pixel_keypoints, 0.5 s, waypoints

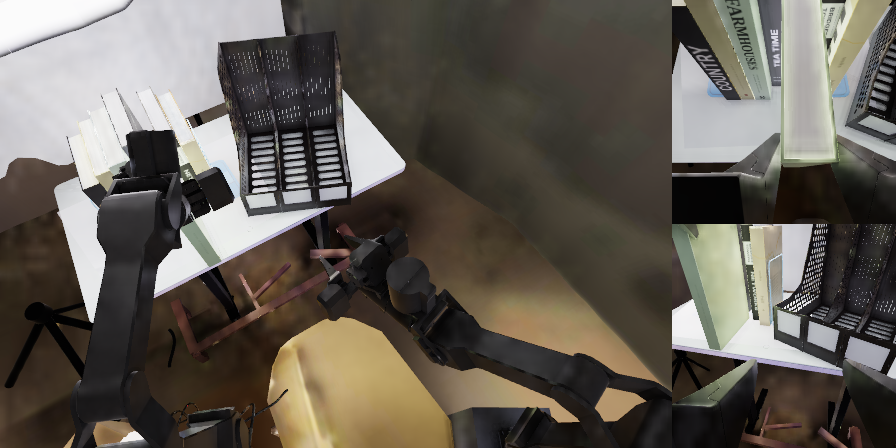R 2 48 704, -66 -48 58, 73 -60 33, 56. L -273 -27 674, -30 -8 95, 86 -45 24, 26. Camera 798, -2 -49 -87

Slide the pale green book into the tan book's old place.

R550598500486558501515521499 L336468511348461504337469514
